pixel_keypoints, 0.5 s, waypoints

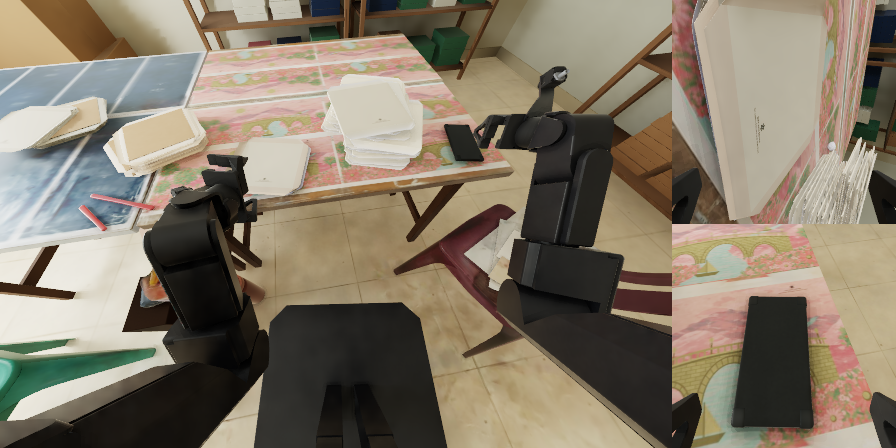R 404 -229 468, 4 -45 89, 100 2 -3, 99. L -207 -100 440, 9 -54 83, 3 -84 -55, 99. Base. Camera 405, -1 -48 -88

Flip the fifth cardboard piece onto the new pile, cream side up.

R706365500635363501687363500 L357494363383392335404475401 B500500500
